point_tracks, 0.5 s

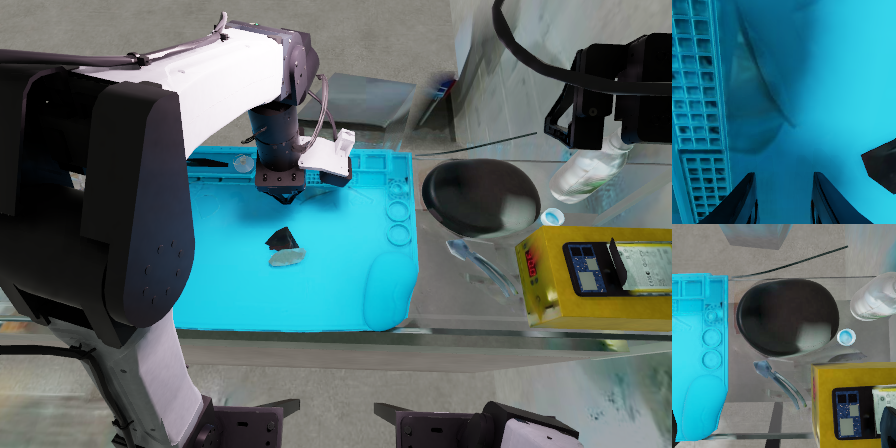R 236 -85 310, 0 -6 100, 100 4 0, 98. L -78 -54 583, -2 47 88, 4 88 -47, 29. Camera 550, 0 -41 -91
0: (791.0, 72.2, 0.190)
1: (545.2, 119.9, 0.310)
2: (684.7, 126.2, 0.310)
10: (277.7, 139.3, 0.477)
11: (286.3, 203.1, 0.572)
12: (287.1, 177.5, 0.595)

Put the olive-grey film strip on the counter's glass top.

0: (790.9, 72.3, 0.190)
1: (545.1, 120.0, 0.310)
2: (684.6, 126.3, 0.310)
10: (281.2, 179.6, 0.438)
11: (291.7, 239.1, 0.536)
12: (290.5, 205.1, 0.559)
